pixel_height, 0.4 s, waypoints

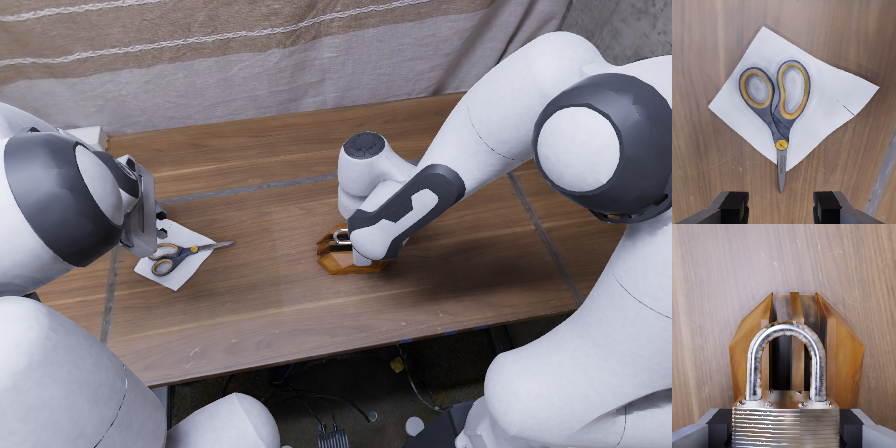R 50 792 494, 1 100 1, -4 0 100, 52. L -374 754 496, 32 94 9, -26 -1 97, 36. Camera 889, 0 84 55, 100 0 0

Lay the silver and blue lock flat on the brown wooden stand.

R356235078499500501494 L160224136498499503501
